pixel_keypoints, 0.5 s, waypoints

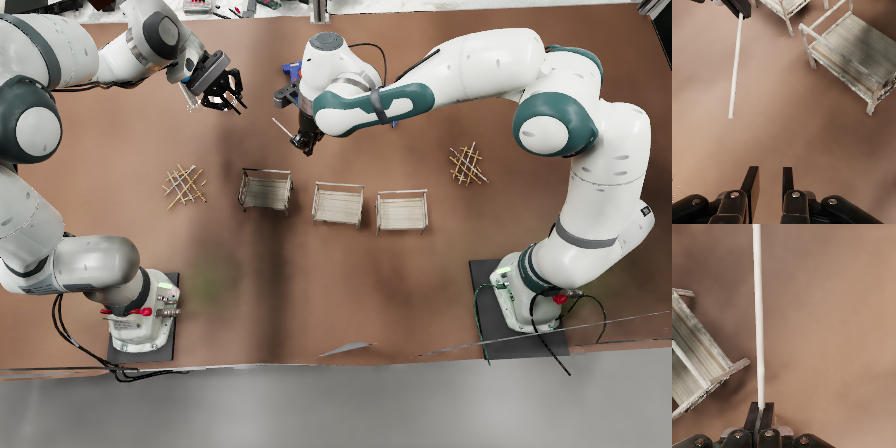R -77 -202 1126, -16 48 86, 70 -56 44, 4. L -267 -323 1132, 49 49 72, -70 71 -1, 20. Camera 1145, 0 -34 -94

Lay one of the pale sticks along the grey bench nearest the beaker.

R452340494447390495451386492 L373278499398335500410317500
